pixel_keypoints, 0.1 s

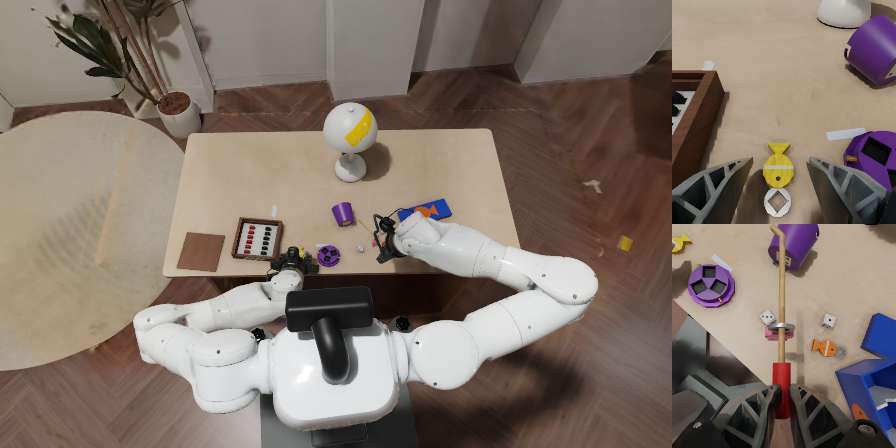R 154 68 1205, -17 16 97, 73 -64 23, 12. L -121 99 1328, 8 -38 92, 100 8 -5, 39. Camera 1251, 0 -47 -88

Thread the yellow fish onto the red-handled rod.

R565527500549537501554531499 L457575505473548504453546504
